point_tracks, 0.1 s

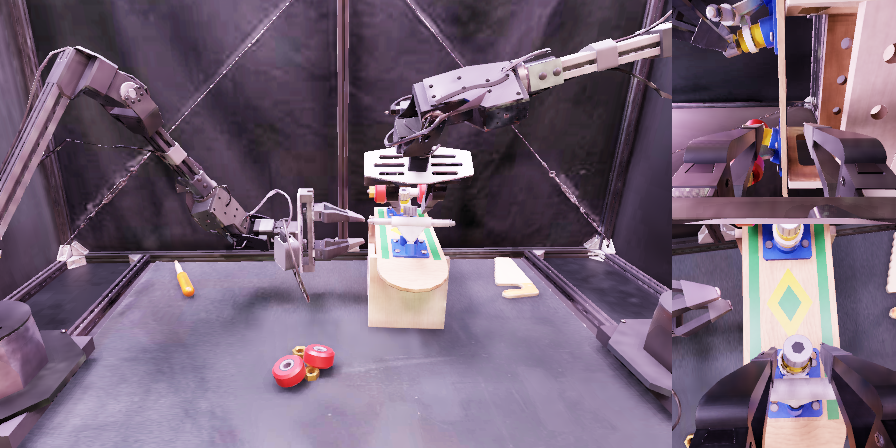R 120 -29 694, 5 50 87, 100 0 -6, 31. L 40 11 786, 100 2 -5, 0 93 36, 35. Camera 409, 0 -94 -34
0: (419.9, 158.7, 0.590)
1: (395.1, 205.8, 0.695)
2: (427.1, 205.8, 0.692)
10: (292.3, 228.8, 0.791)
11: (357.9, 244.1, 0.796)
12: (358.5, 215.7, 0.776)

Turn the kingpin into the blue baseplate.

0: (420.4, 154.5, 0.588)
1: (393.7, 202.8, 0.693)
2: (429.2, 203.2, 0.689)
10: (306.0, 231.1, 0.786)
11: (372.0, 246.6, 0.790)
12: (373.0, 218.4, 0.771)
